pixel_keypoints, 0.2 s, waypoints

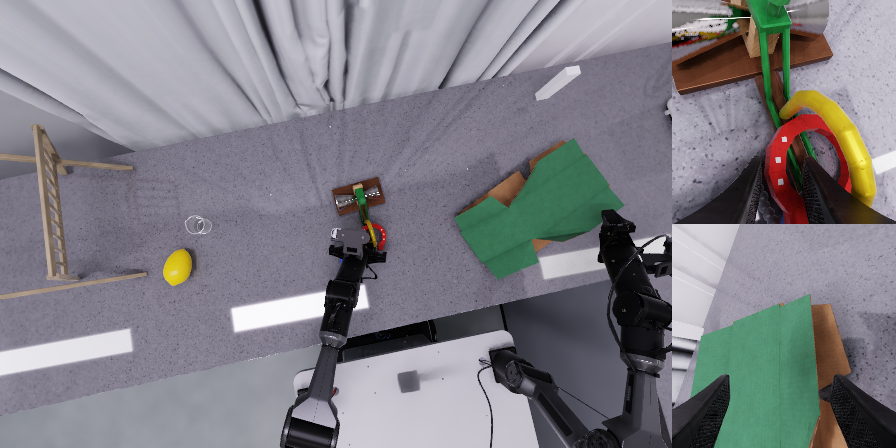R 627 5 715, 26 -72 64, 43 68 60, 71. L 72 38 840, 26 -50 83, 96 11 -24, 27. Camera 867, 0 -8 -100

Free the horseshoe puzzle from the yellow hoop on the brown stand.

R787566500772480497768523503 L517557502536518499516513499
